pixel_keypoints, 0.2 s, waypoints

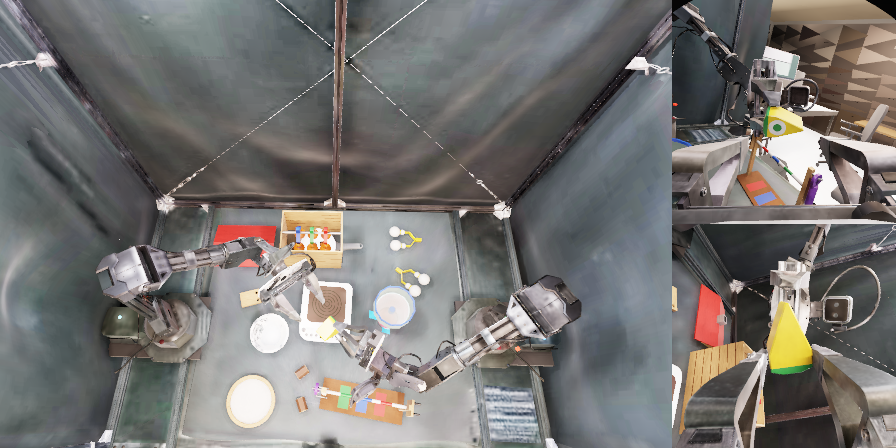R 3 250 929, -86 -44 25, 10 -63 -77, 31. L -63 205 954, 67 64 -39, -73 45 -52, 68. Camera 1233, 2 -43 -90

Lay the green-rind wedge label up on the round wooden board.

R545695499499658491501648503 L447576494460645491491612493
